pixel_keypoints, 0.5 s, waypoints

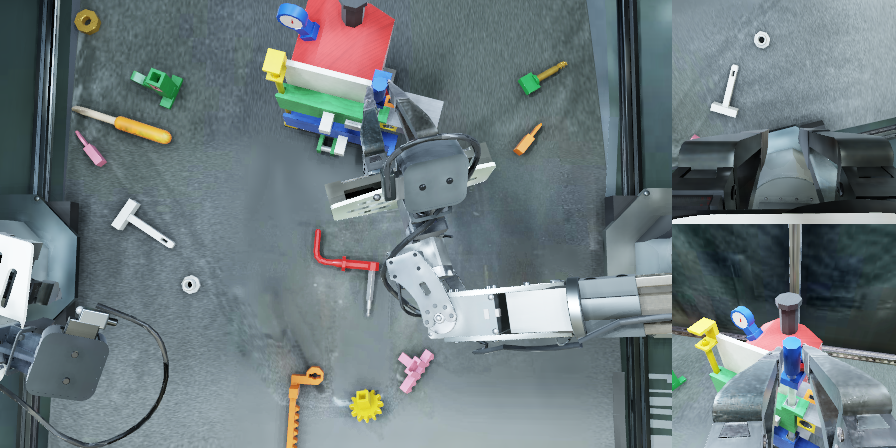R 44 -125 476, -25 -94 23, 97 -25 1, 14. L -292 87 497, 2 8 100, -27 96 -7, 22. Camera 719, -1 -8 -100

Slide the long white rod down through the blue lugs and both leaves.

R580480513535315514555307513 L131649500209654500220600500
